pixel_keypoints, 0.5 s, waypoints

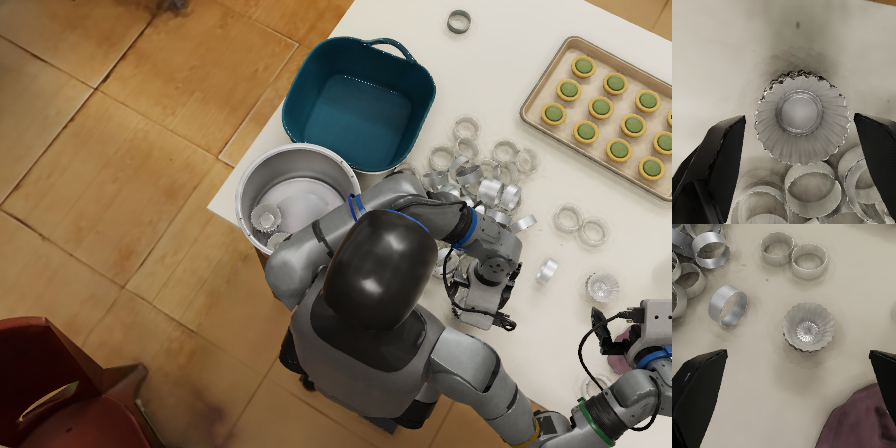R 458 142 1077, -5 -54 84, 100 1 7, 82. L 231 133 1145, -10 54 83, -94 -33 10, 61. Camera 1183, 0 -33 -94

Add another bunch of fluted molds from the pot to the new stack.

R817712500 L658544475614587477663612476
